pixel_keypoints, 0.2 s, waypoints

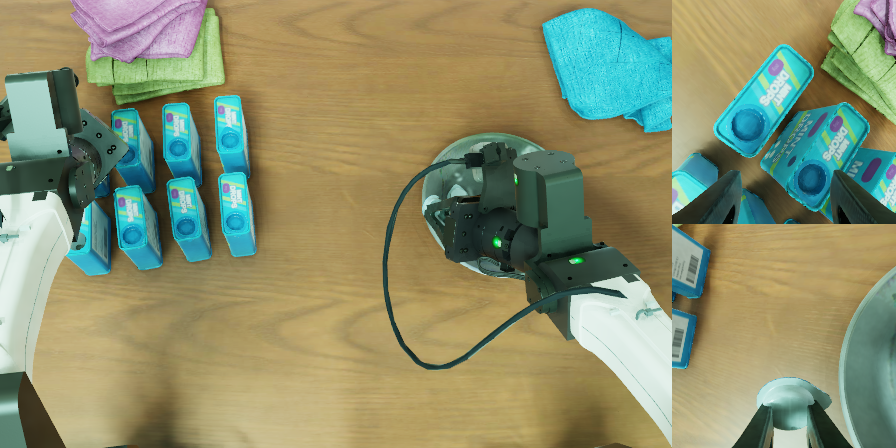R 123 -15 854, -54 -26 80, 84 -7 54, 16. L -294 -84 838, -19 -24 95, 68 -73 -5, 43. Camera 915, 2 -33 -94

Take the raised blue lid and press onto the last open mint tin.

R670543482568494443577483437 L254487473308379447285444482
